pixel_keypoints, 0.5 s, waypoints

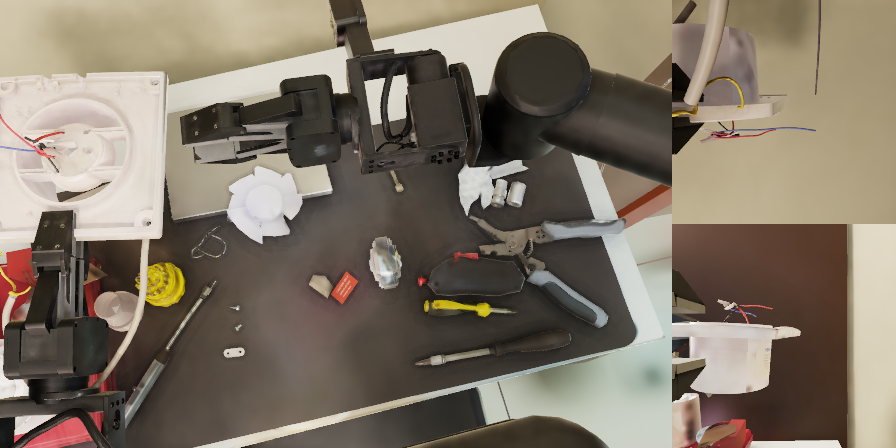R -119 -76 571, -99 14 -2, 2 25 97, 35. L -233 6 543, -5 -99 17, 0 -17 -99, 11. Camera 789, 0 -25 -97

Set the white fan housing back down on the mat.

R494345495355353496367387489 L225725500224507510233514490
